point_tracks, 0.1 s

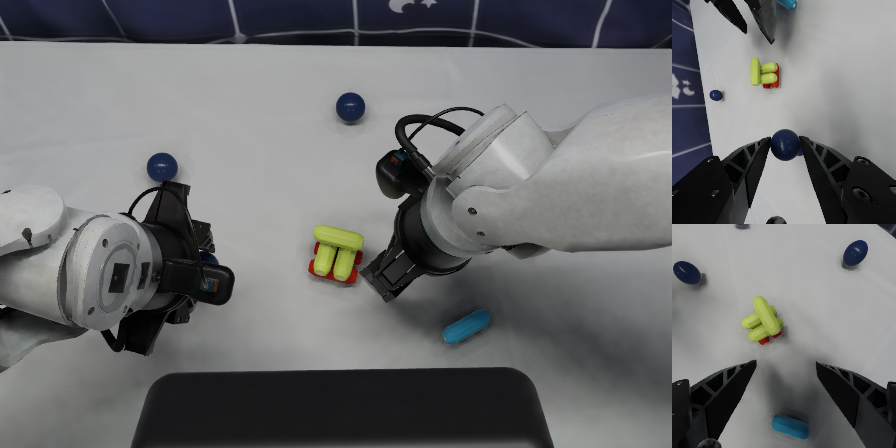R 71 36 897, -26 26 93, 70 -62 37, 71. L -131 42 841, 26 9 96, -22 97 -3, 34. Camera 867, 1 -47 -88
0: (451.6, 230.2, 0.785)
1: (375.7, 288.9, 0.880)
2: (435.8, 231.7, 0.913)
10: (138.6, 263.0, 0.726)
11: (191.6, 296.3, 0.841)
12: (204.6, 240.6, 0.842)

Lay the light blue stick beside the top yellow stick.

0: (485.4, 261.6, 0.776)
1: (410.6, 315.5, 0.876)
2: (481.3, 267.4, 0.903)
10: (138.7, 262.9, 0.726)
11: (195.7, 278.6, 0.841)
12: (200.4, 258.1, 0.842)
